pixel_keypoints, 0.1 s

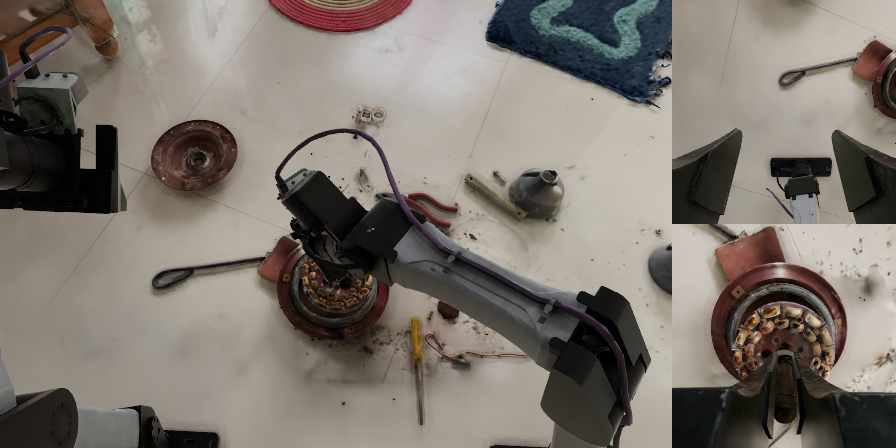R -10 56 786, -29 1 96, 78 -57 25, 13. L -321 -32 635, 4 -4 100, 100 5 -4, 87. Camera 850, -1 -47 -88

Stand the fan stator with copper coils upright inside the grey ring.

R515556503485555503494544499 L189461500
